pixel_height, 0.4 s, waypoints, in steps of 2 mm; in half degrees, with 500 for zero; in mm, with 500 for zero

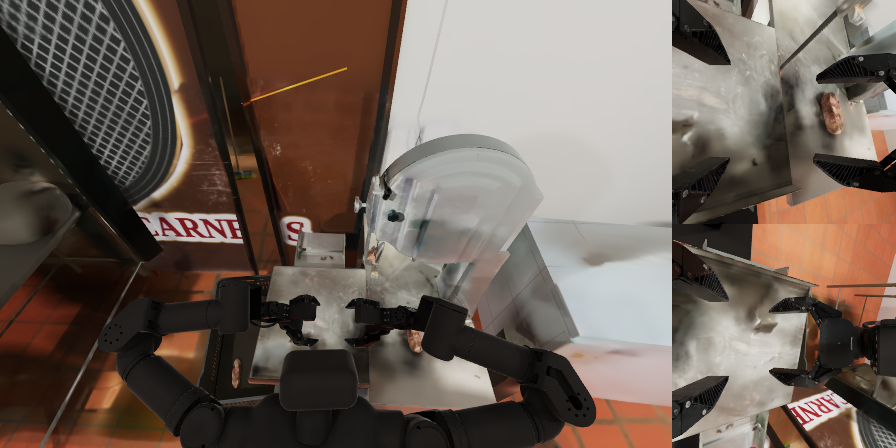R 37 886 379, -64 73 23, 5 -26 96, 91. L -50 941 398, 61 77 18, -3 25 -97, 107. Camera 1602, 0 74 67, 100 0 0

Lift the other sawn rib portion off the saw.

R361316340496546523501 L321324331502501500501
